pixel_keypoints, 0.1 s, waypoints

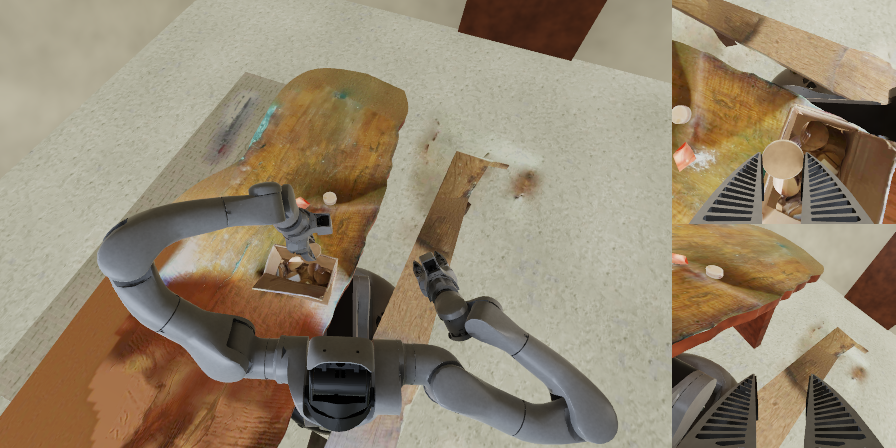R 281 112 1241, 1 -31 95, 89 -43 -15, 59. L -72 77 1186, 18 38 91, 8 91 -40, 46. Camera 1259, 1 -51 -86

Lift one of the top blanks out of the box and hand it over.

R598579500577562501602545499 L467496519484526519479501515
